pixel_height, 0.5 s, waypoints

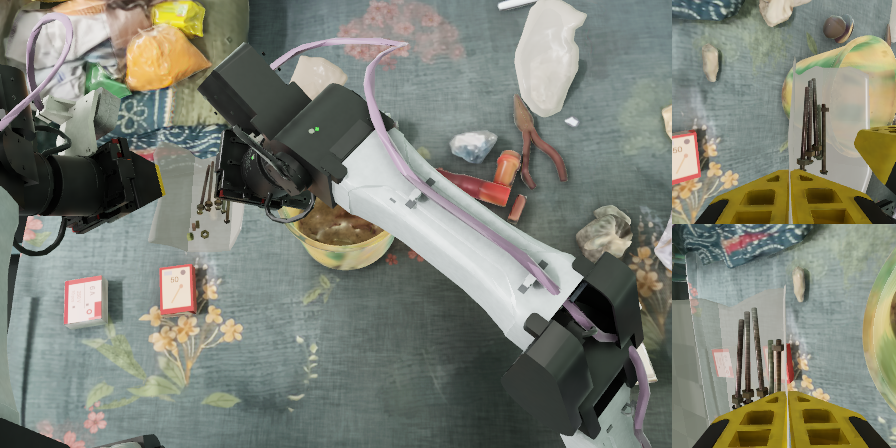R -135 671 320, -46 86 22, 88 47 0, 0. L -229 651 309, 50 80 33, 82 -56 10, 0. Camera 875, -5 93 38, 100 5 0

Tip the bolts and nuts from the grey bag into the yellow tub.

R300164201506495503499 L214168215502496503499
